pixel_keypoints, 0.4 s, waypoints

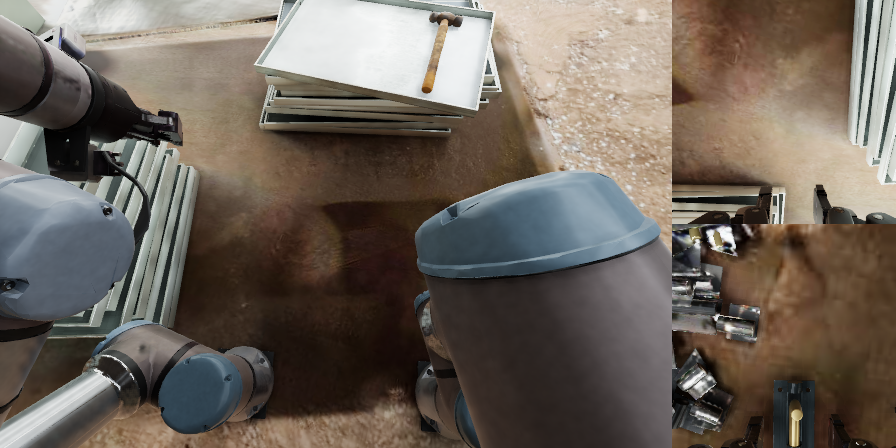R 491 214 689, 3 41 91, -99 -14 9, 48. L -277 -140 457, 2 -4 100, -100 -4 2, 31. Camera 750, -3 -42 -91

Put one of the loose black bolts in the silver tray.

R734619503703632506695630500 L268331500313370500347372500
